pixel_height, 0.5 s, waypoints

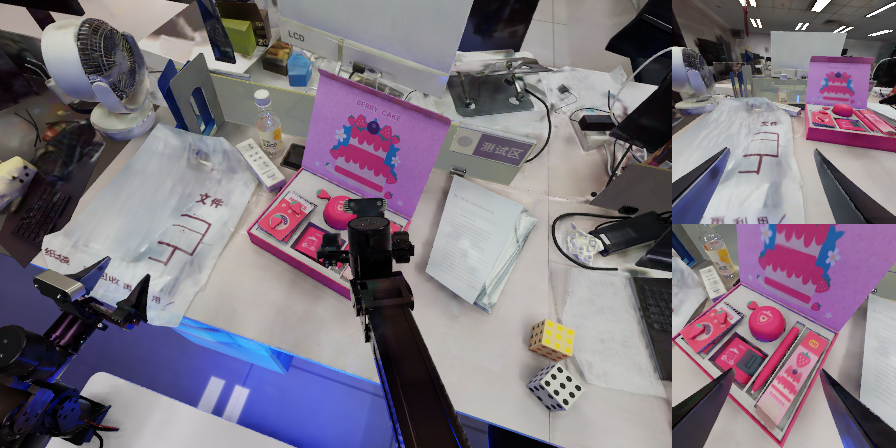R 49 598 334, -2 64 77, 100 -1 3, 88. L -388 583 259, 37 6 93, 93 0 -38, 88. Camera 756, 0 85 52, 100 0 0

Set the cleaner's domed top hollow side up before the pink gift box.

R349218140477492498500
